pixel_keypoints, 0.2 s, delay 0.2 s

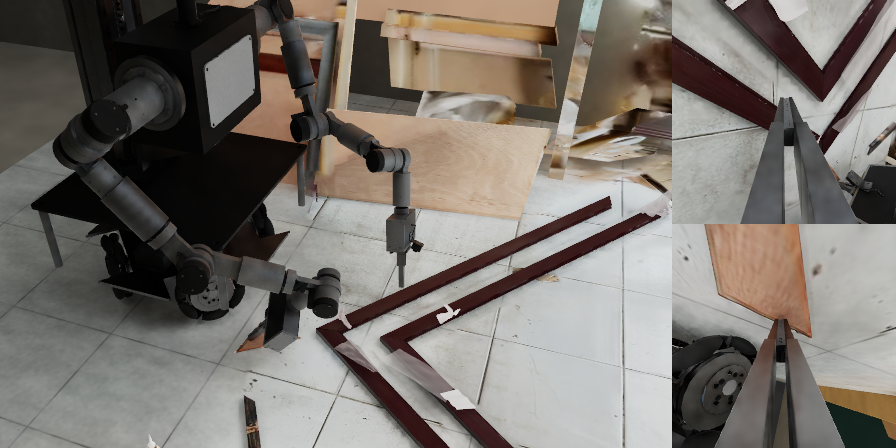R -203 272 1633, -61 51 61, -4 75 -66, 0. L 163 144 1680, 2 98 19, -28 19 -94, 0. Camera 1166, 0 -83 -56

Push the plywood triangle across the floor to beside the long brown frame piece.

R446635502420661503419671503 L565516499563588499566585499
